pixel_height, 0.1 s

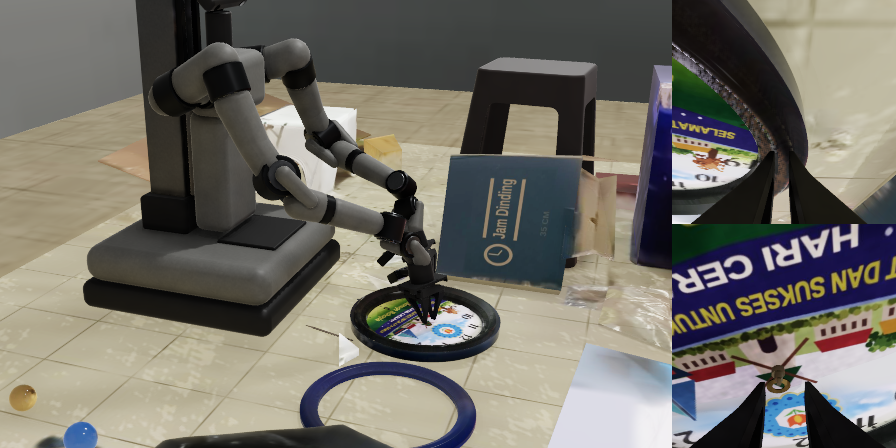R 215 842 1676, 18 98 -12, 81 -8 58, 24. L 237 823 1838, 36 92 -14, 35 1 94, 9. Camera 881, 0 34 94, 100 0 0

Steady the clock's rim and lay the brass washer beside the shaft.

R428312052499500500501 L428282052502500502501
